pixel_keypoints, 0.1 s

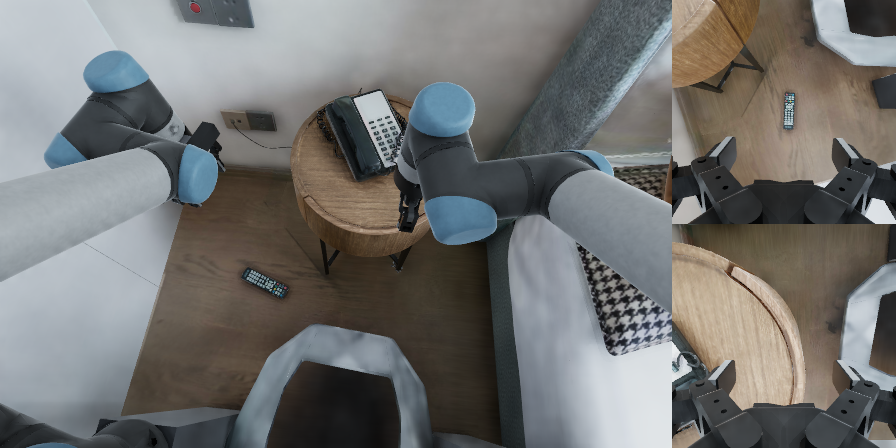R 135 -38 729, 0 37 93, -15 92 -36, 85. L -268 -80 781, 19 48 85, -40 83 -38, 85. Camera 1343, 0 -41 -91

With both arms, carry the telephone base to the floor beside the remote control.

R581420508571428508566503505 L342387500359476498387413502
